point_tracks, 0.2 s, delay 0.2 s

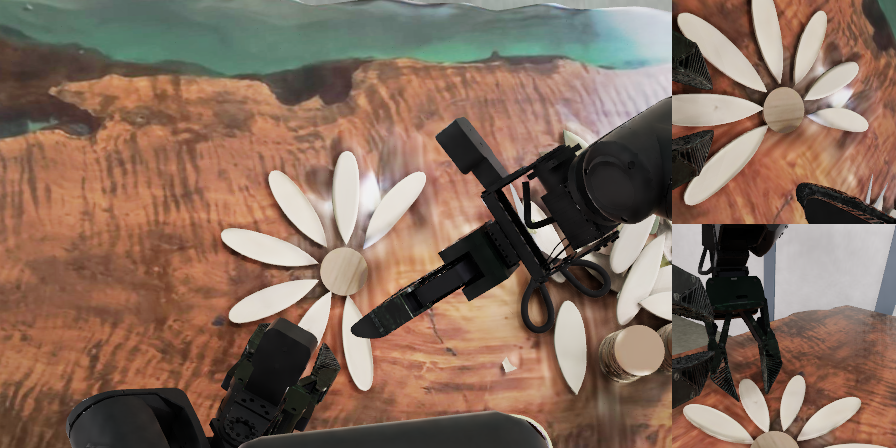R 30 106 1054, -78 51 36, 33 -15 93, 28. L -36 133 1168, 27 -36 89, 88 47 -7, 40. Camera 1187, 0 -16 -99
0: (462.5, 269.8, 1.010)
1: (358.1, 333.9, 1.031)
2: (372.7, 322.3, 1.076)
10: (269.4, 395.5, 1.061)
11: (327.5, 354.0, 1.165)
12: (281.1, 328.6, 1.170)

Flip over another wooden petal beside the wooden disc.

0: (454.1, 269.6, 1.007)
1: (351.7, 336.4, 1.030)
2: (367.2, 323.5, 1.075)
10: (267.5, 398.6, 1.061)
11: (319.0, 353.8, 1.166)
12: (286.6, 336.0, 1.170)
